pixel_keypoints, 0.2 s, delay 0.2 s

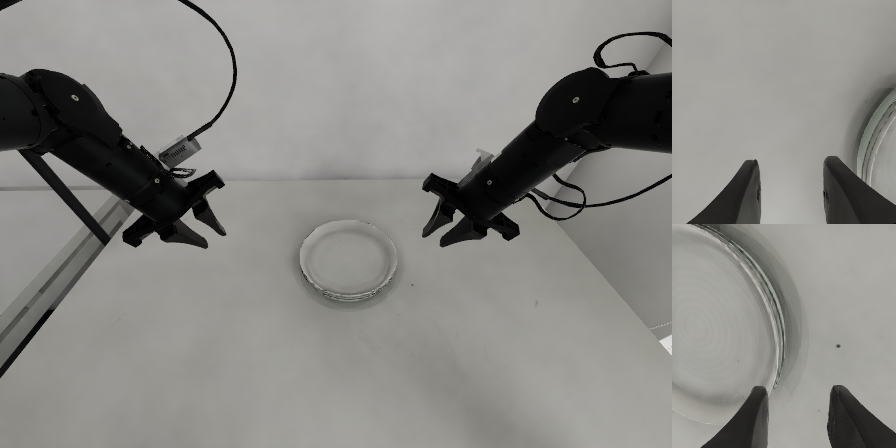R 161 15 421, -37 56 74, 86 51 5, 25. L -198 17 420, 31 55 78, 79 -60 10, 25. Camera 430, 0 -71 -70

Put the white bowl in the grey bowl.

R666441501591507500617530499 L309441500388502501362530499
